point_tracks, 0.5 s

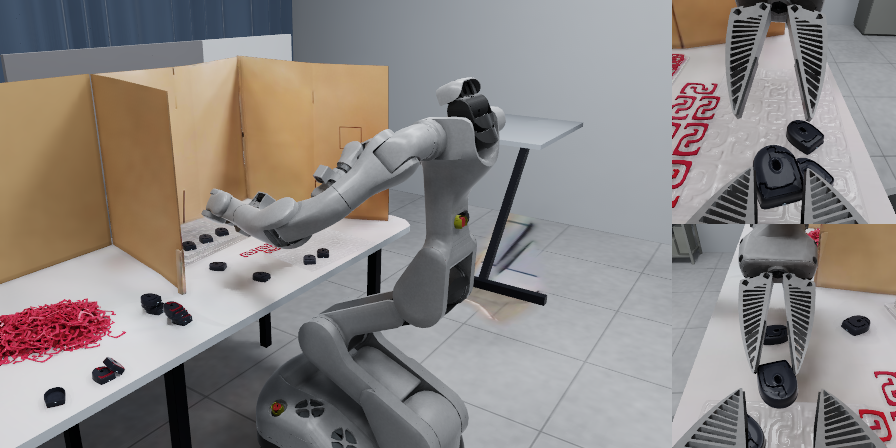R -108 11 2045, -52 75 -40, -77 -22 60, 59. L -148 55 1996, 53 32 79, 77 21 -60, 38. Base. Camera 818, 0 -94 -34
0: (322.6, 200.4, 2.093)
1: (312.0, 230.2, 2.022)
2: (294.3, 224.8, 2.068)
10: (266.4, 229.5, 1.902)
11: (296.2, 243.3, 1.979)
12: (283.1, 239.3, 2.013)
base: (0.000, 0.000, 0.000)

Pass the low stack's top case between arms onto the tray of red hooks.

0: (322.7, 200.8, 2.092)
1: (312.2, 230.6, 2.021)
2: (294.5, 225.3, 2.067)
10: (265.0, 228.4, 1.900)
11: (294.2, 242.0, 1.979)
12: (281.9, 238.1, 2.011)
base: (0.000, 0.000, -0.001)
